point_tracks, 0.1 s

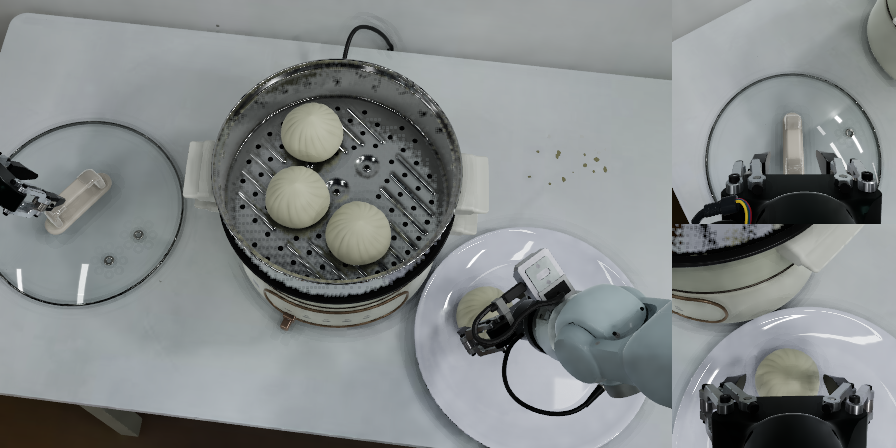R 197 115 1137, -23 3 97, 82 -53 21, 89. L -377 -46 1131, 28 6 96, 75 61 -25, 54. Camera 1138, 0 -38 -92
0: (528.4, 319.5, 1.021)
1: (453.8, 335.7, 1.125)
2: (519.7, 289.8, 1.149)
10: (-15.6, 178.5, 1.016)
11: (65.0, 205.7, 1.122)
12: (26.8, 171.3, 1.140)

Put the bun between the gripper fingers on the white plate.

0: (540.3, 306.0, 0.969)
1: (460.3, 321.8, 1.074)
2: (530.7, 275.7, 1.097)
10: (-15.4, 178.5, 1.016)
11: (65.6, 206.1, 1.121)
12: (26.4, 170.9, 1.141)
